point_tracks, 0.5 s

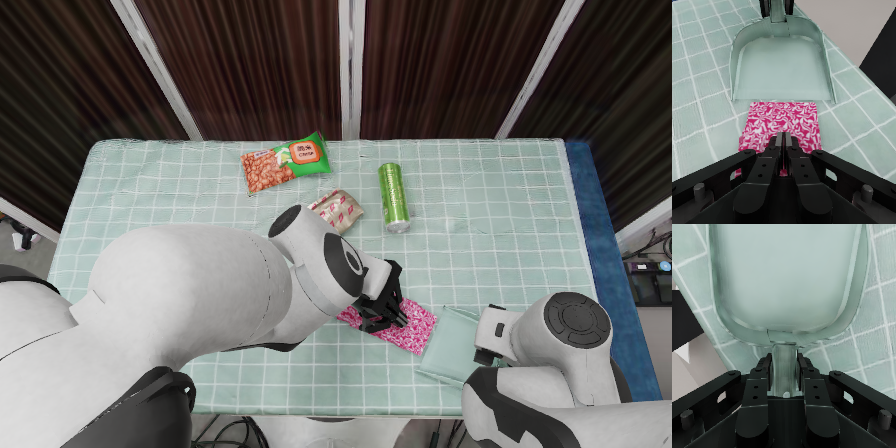R 319 255 777, 14 45 88, 38 -85 37, 22. L 122 184 835, 61 58 54, -46 82 -35, 1. Camera 869, -5 -42 -90
0: (529.7, 352.9, 0.671)
1: (510.1, 376.7, 0.769)
2: (515.2, 354.1, 0.785)
10: (362.8, 288.0, 0.770)
11: (396.4, 323.8, 0.831)
12: (400.9, 314.0, 0.839)

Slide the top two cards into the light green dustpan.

0: (527.4, 352.9, 0.674)
1: (511.1, 371.8, 0.775)
2: (513.6, 361.1, 0.782)
10: (372.3, 294.3, 0.779)
11: (404.8, 329.1, 0.840)
12: (409.0, 320.0, 0.847)
